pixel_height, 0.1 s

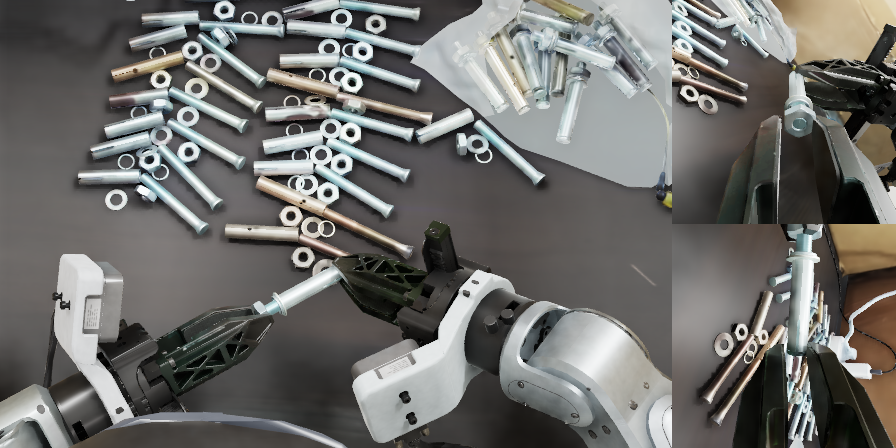R 10 668 183, -76 48 45, -23 -83 51, 10. L -54 663 150, 84 15 52, 43 -77 -47, 15. Camera 759, 0 95 31, 100 0 0

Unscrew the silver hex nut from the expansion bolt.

R353274090500501500490 L252323097495500497485
